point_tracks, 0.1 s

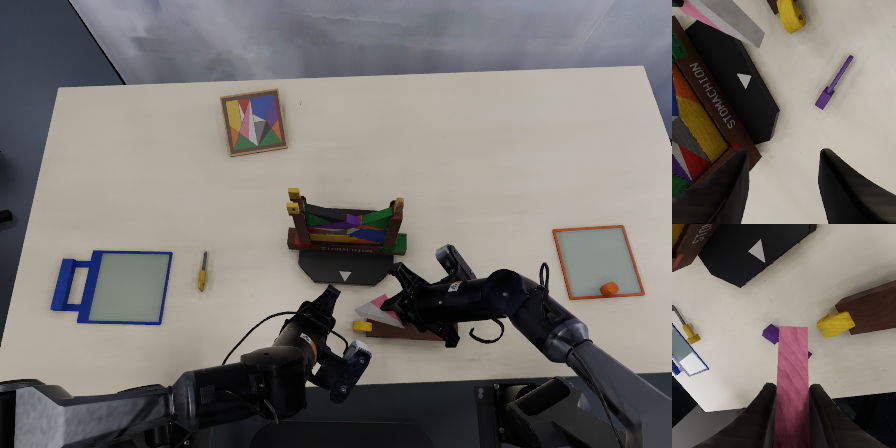R 95 141 771, -62 22 75, 60 76 27, 16. L -35 155 722, 13 -7 99, -53 84 13, 35. Camera 907, -1 -37 -93
0: (452.0, 302.4, 0.680)
1: (387.2, 301.4, 0.766)
2: (399.4, 316.7, 0.775)
10: (296.1, 350.3, 0.603)
11: (303.7, 338.6, 0.725)
12: (322.5, 309.6, 0.718)

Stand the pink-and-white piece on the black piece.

0: (452.0, 302.5, 0.680)
1: (390.0, 304.8, 0.768)
2: (396.8, 313.4, 0.773)
10: (304.6, 354.9, 0.609)
11: (301.9, 331.2, 0.732)
12: (329.3, 311.4, 0.723)
